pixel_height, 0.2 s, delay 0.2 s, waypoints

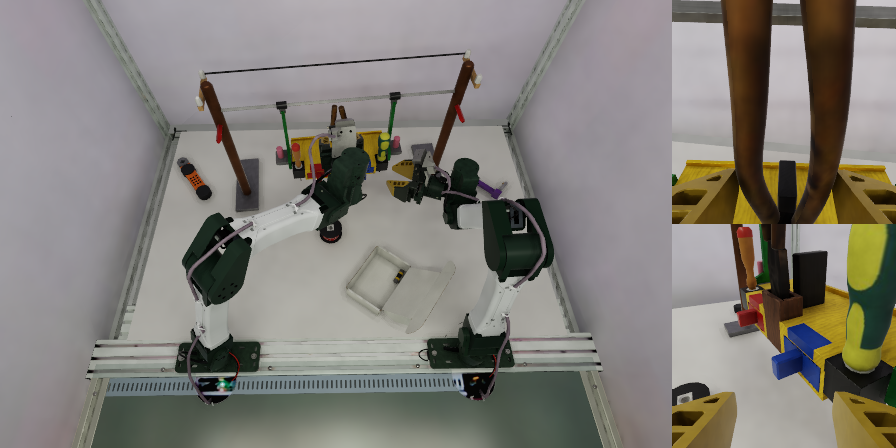R 141 788 592, -92 6 38, 38 2 92, 46. L 0 679 624, -10 13 99, 99 -3 11, 47. Camera 950, -1 87 50, 100 1 0

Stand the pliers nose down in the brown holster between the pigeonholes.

R394176162500500500501 L341142253498501501456
